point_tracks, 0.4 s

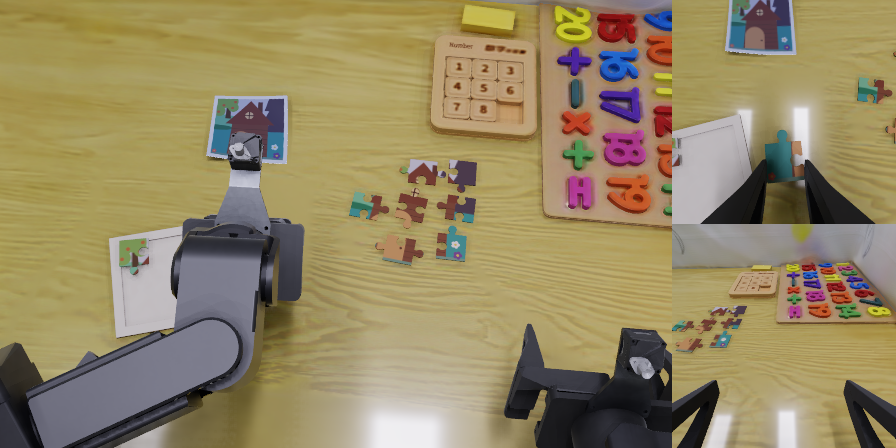R 218 103 723, 6 -64 77, 100 8 -1, 99. L -76 21 794, 4 -10 99, 100 6 -3, 29. Camera 760, 0 -49 -87
0: (615.9, 462.4, 0.631)
1: (519.7, 337.8, 0.724)
2: (658.0, 349.2, 0.722)
10: (236.1, 265.6, 0.675)
11: (281.2, 247.6, 0.794)
12: (230.1, 244.7, 0.795)

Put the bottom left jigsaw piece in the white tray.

0: (615.9, 462.0, 0.631)
1: (519.4, 337.4, 0.724)
2: (658.3, 348.8, 0.722)
10: (171.3, 294.2, 0.659)
11: (220.8, 268.7, 0.778)
12: (173.4, 268.2, 0.779)
